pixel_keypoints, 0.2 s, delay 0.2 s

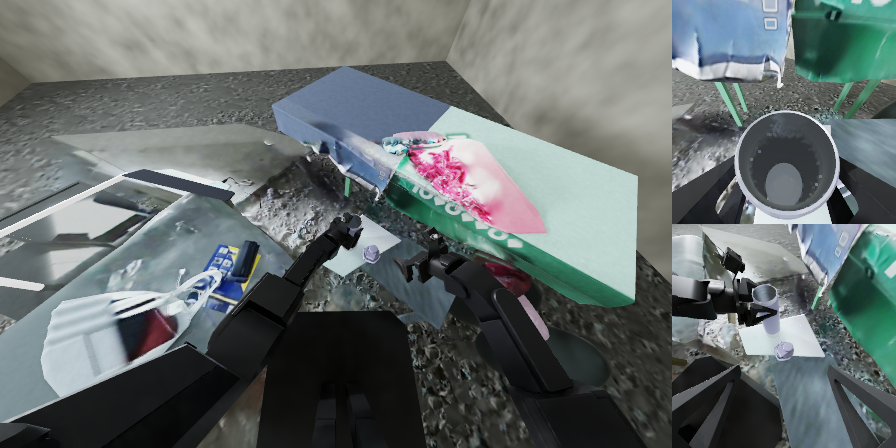R 212 79 553, -42 -24 87, 84 -47 28, 99. L 69 3 715, 62 -44 65, 75 57 -33, 65. Base. Camera 790, 1 -50 -87

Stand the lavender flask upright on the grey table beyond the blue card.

R609568500556556500586525500 L500524492523507506514497488
